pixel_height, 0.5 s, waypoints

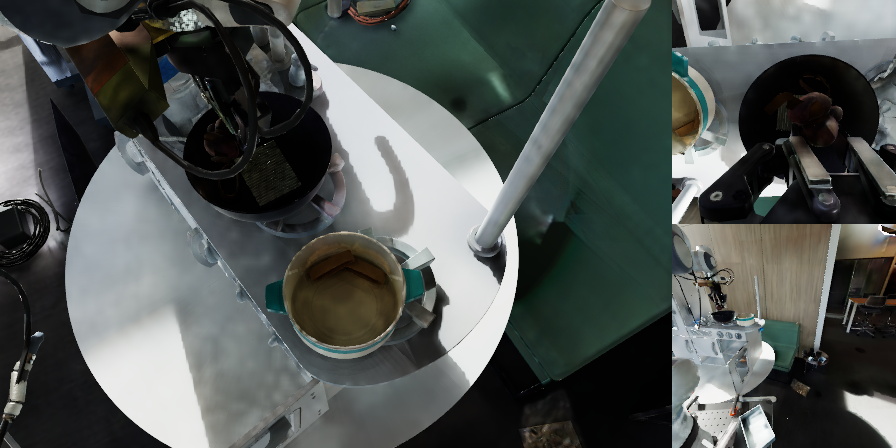R -108 428 333, 3 100 2, -57 0 82, 36. Camera 805, -1 89 45, 100 1 0

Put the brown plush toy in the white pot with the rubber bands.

R304203384500564500464
